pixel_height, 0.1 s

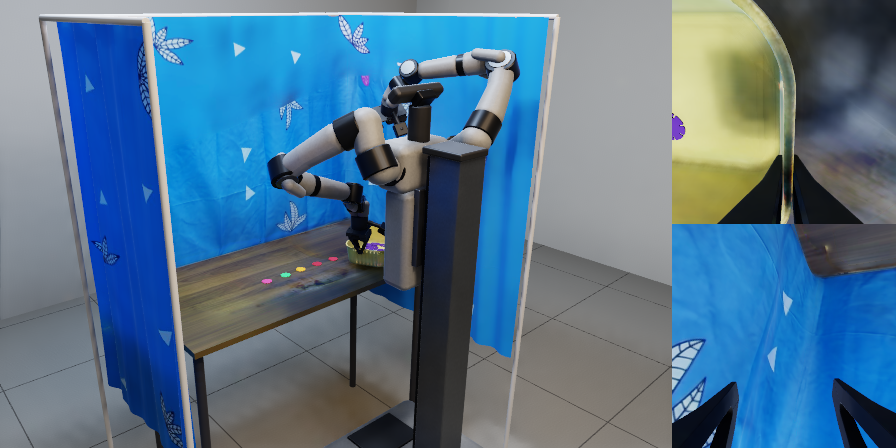R 174 386 2001, 0 78 63, -92 24 -30, 59. L 82 762 1827, 4 99 13, -33 13 -93, 6. Camera 824, 0 34 94, 100 0 0

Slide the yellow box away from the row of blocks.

R387129438500500500501 L361250061499494500495
